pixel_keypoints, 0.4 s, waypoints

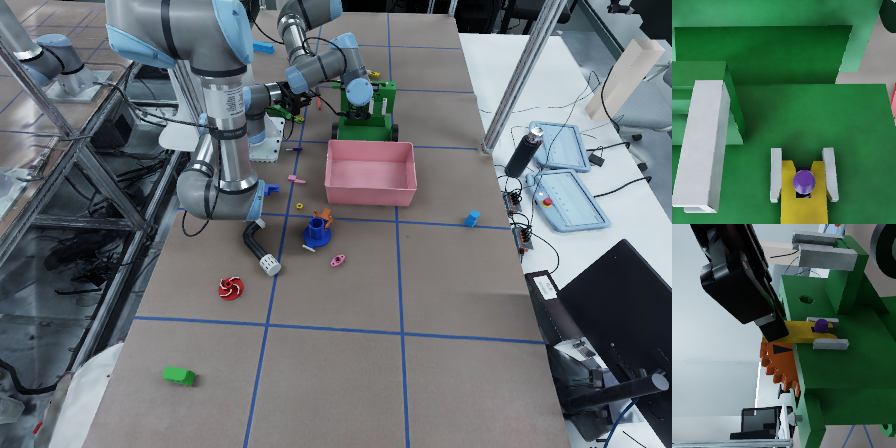R -64 -518 1292, 82 -35 45, -13 66 74, 65. L 88 -510 1274, 7 -43 90, -100 -6 5, 27. Camera 1012, 0 -57 -82

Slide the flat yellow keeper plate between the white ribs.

R455302500484279503482307497 L523300504520295503526296504
